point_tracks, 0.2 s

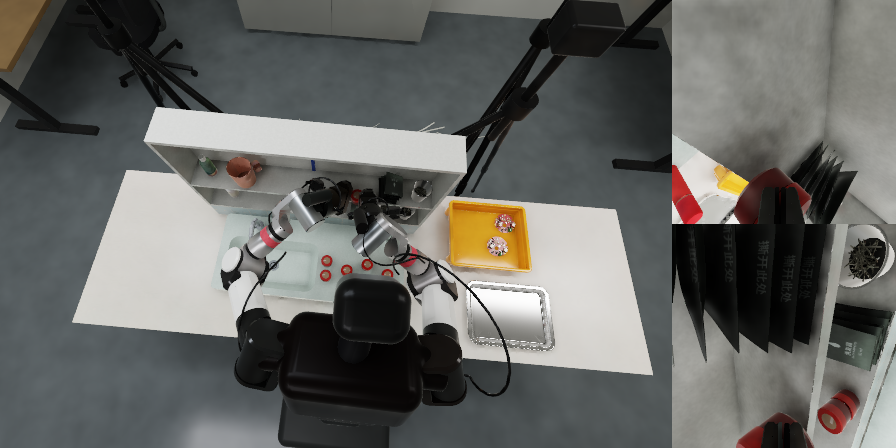R 108 -81 1055, -1 -43 90, -5 90 43, 0. L 43 -106 1059, 43 -33 84, 23 -86 -45, 0. Camera 1331, 1 -32 -95
0: (370.4, 214.8, 0.946)
1: (366.9, 198.3, 1.050)
2: (366.4, 203.6, 1.059)
10: (333.1, 203.1, 0.958)
11: (348.9, 191.4, 1.055)
12: (347.5, 196.6, 1.064)

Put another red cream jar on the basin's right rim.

0: (367.1, 232.4, 0.943)
1: (362.6, 213.9, 1.046)
2: (362.3, 219.1, 1.055)
10: (330.5, 220.9, 0.953)
11: (346.7, 207.5, 1.049)
12: (345.4, 212.5, 1.058)
